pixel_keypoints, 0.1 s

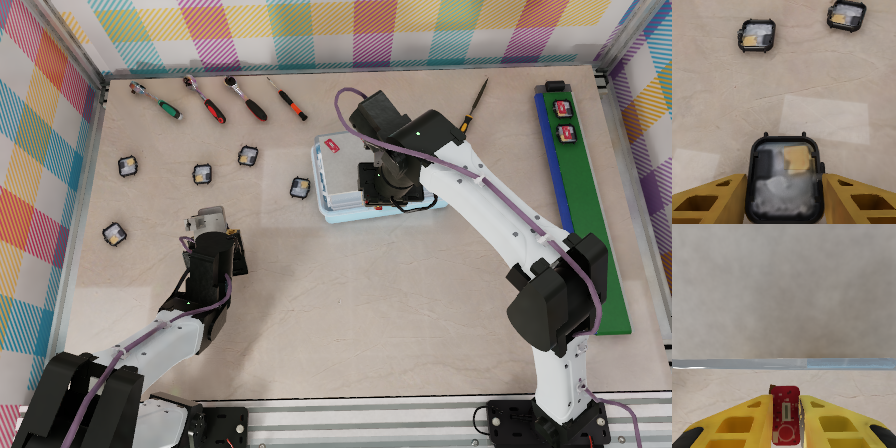R 74 -45 835, -15 25 96, 99 -2 16, 13. L -223 25 907, -15 -52 84, 99 -15 8, 37. Camera 902, -2 -36 -93

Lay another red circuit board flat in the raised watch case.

R577443447544475453555482450 L398594463423528458412525464
